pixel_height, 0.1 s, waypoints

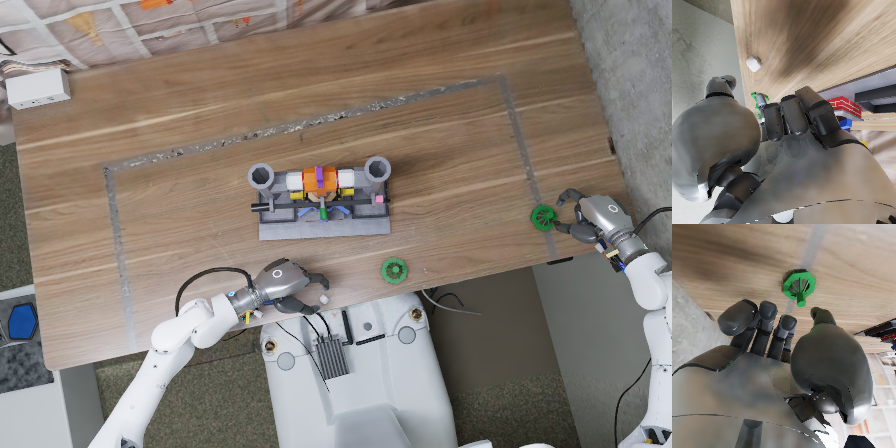R 517 1301 240, -39 91 12, -27 1 -96, 33, tips -50 -137 239, -48 -181 239, -11 -127 172, 11 -127 167, 23 -134 139. L -39 1326 48, 46 86 -21, 41 0 91, 37, tips -75 141 220, -74 189 222, -32 148 127, -13 151 125, 2 166 111. Camera 1384, 0 99 16, 100 0 0

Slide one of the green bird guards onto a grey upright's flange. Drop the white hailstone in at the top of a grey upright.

R554215056503502511502t500500500i500500500 L321298036500514501502t500500500i500499500r500500500
